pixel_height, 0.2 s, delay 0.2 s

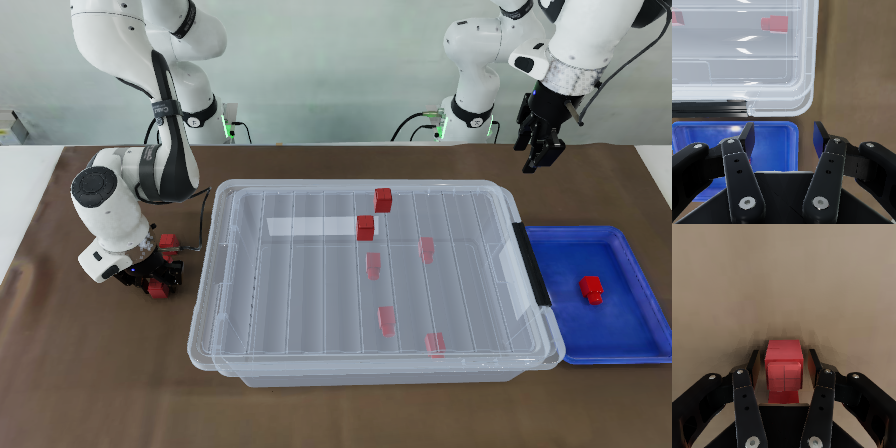R -361 873 464, 0 100 1, -100 0 -3, 53. L 365 582 589, 0 100 0, -2 0 100, 56. Camera 886, 2 80 59, 100 -3 0

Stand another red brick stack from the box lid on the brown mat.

R155279051499500500502 L525158304500500500499
